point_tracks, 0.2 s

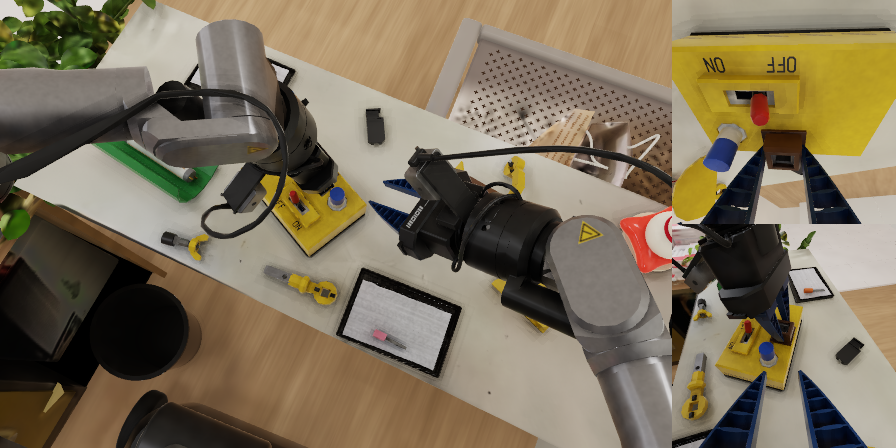R 65 -37 675, -67 -29 69, 58 -78 23, 31. L -23 -84 745, 24 16 96, -62 -73 28, 33. Camera 758, 0 -29 -96
0: (459.8, 222.1, 0.593)
1: (374.2, 211.1, 0.669)
2: (395.4, 181.7, 0.681)
10: (294.7, 141.1, 0.630)
11: (309.7, 154.7, 0.753)
12: (331.6, 179.9, 0.738)

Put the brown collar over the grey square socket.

0: (459.7, 221.9, 0.593)
1: (373.8, 211.2, 0.669)
2: (395.5, 181.3, 0.681)
10: (294.8, 141.1, 0.631)
11: (307.3, 151.6, 0.755)
12: (334.3, 183.1, 0.736)
